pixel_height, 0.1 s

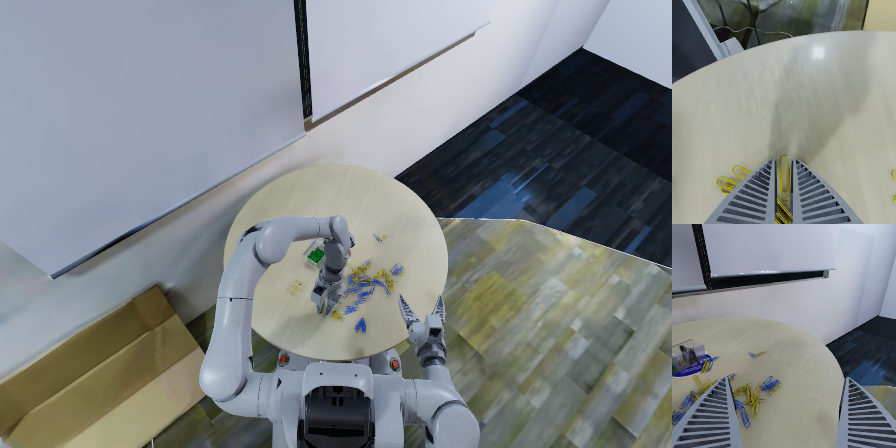R 276 1152 495, 3 34 94, 100 1 -4, 119. L -41 1300 504, -16 96 -25, -85 0 53, 16. Camera 1317, 0 83 56, 100 0 0

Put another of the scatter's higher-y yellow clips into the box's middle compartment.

L324312017500500500499
